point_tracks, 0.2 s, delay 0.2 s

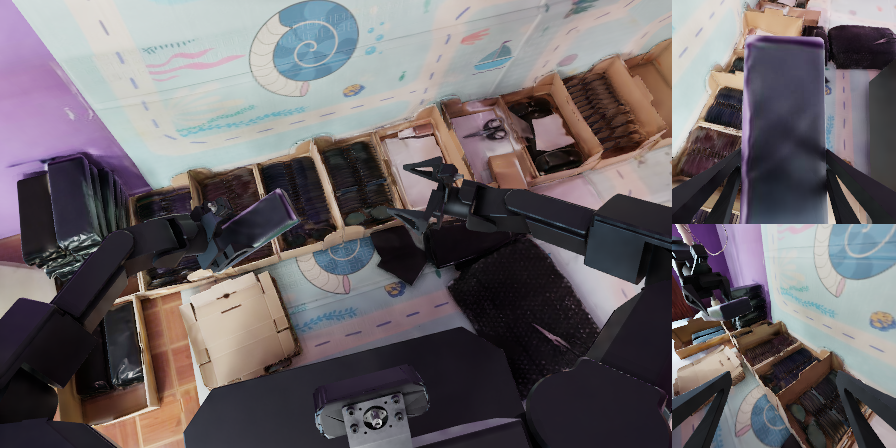R 127 -67 945, -92 -24 30, 35 -85 39, 99. L -185 18 938, 67 -8 74, 48 81 -35, 71. Camera 1182, 0 -36 -93
0: (463.1, 203.6, 0.908)
1: (392.1, 215.3, 0.922)
2: (410.3, 164.9, 0.968)
10: (184.5, 239.7, 0.849)
11: (250.1, 252.9, 0.922)
12: (230.8, 214.8, 0.954)

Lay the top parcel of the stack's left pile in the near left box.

0: (480.5, 211.8, 0.900)
1: (407.6, 213.8, 0.929)
2: (435.6, 168.3, 0.974)
10: (169.8, 258.8, 0.827)
11: (230.6, 255.2, 0.916)
12: (216.1, 236.3, 0.931)
